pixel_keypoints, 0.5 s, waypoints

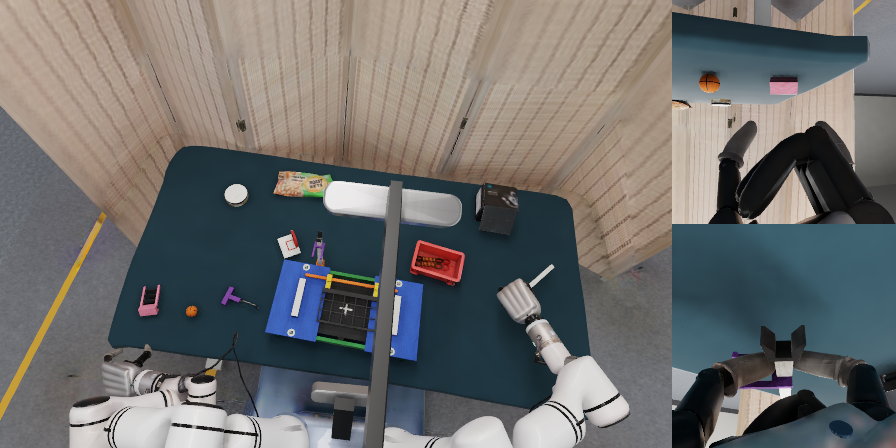R 511 218 1181, 42 8 91, -59 -73 34, 11, tips 14 97 112, 5 113 148, -8 77 94, -25 82 78, -43 75 77. L -528 330 1078, -12 -60 79, -99 10 -7, 58, tips 23 87 128, 44 136 145, 34 76 79, 51 74 70, 61 80 51. Camera 1205, 2 -46 -89

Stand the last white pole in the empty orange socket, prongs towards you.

R669565422653582438650571434t500500500 L286751500283691500317685500t500501499i500500500
